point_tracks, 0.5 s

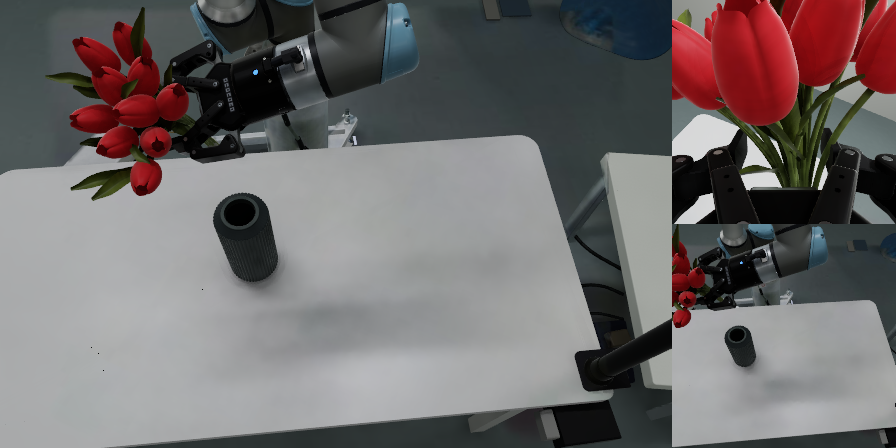R -216 -123 648, -95 26 18, -24 -96 13, 62. Camera 987, 1 -47 -88
0: (248.1, 91.1, 0.626)
1: (163.6, 153.9, 0.643)
2: (150.2, 90.1, 0.654)

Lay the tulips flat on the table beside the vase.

0: (238.5, 90.5, 0.624)
1: (152.3, 137.7, 0.648)
2: (145.9, 104.1, 0.653)
